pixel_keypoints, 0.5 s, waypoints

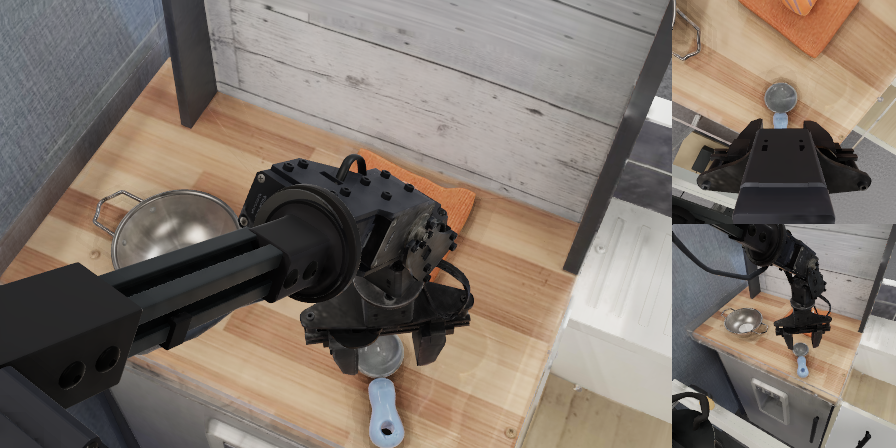R 32 78 580, 4 52 85, 99 -11 2, 41. Camera 593, 0 -55 -83

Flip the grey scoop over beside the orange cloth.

R559604510501749502601731506
